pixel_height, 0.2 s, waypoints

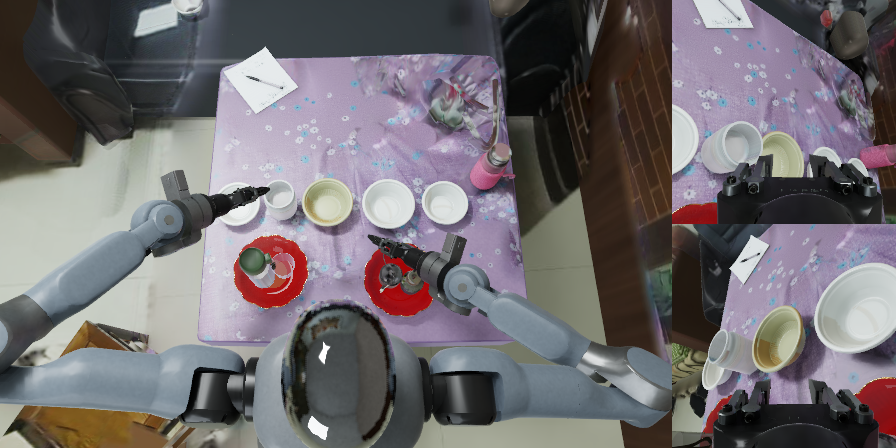R 104 1185 346, -60 60 53, 72 70 2, 41. L -179 1065 427, 54 68 49, 78 -63 3, 41. Camera 1330, 0 95 31, 100 0 0

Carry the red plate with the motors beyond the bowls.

R391241144503502499501 L283195256495504500502
